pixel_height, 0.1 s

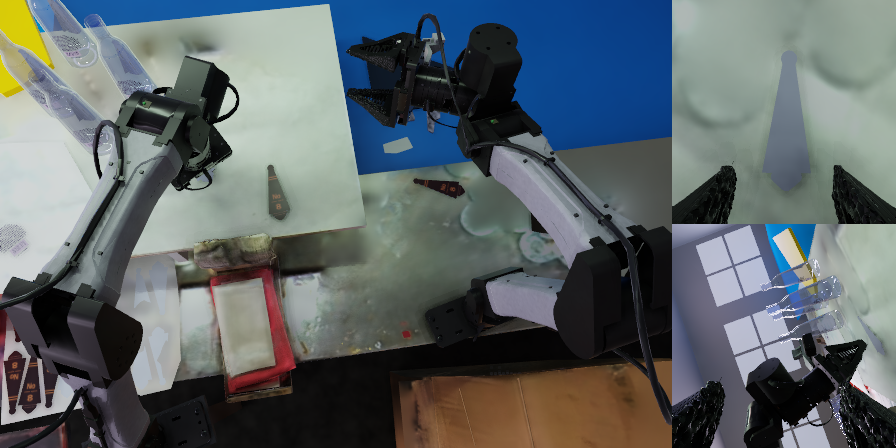R 42 567 403, -94 12 30, 1 94 -35, 69. L -221 707 324, -22 94 25, 77 0 64, 58. Camera 851, 2 96 29, 100 -2 0

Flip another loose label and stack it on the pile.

R356073284500500500501 L198161133502502499501
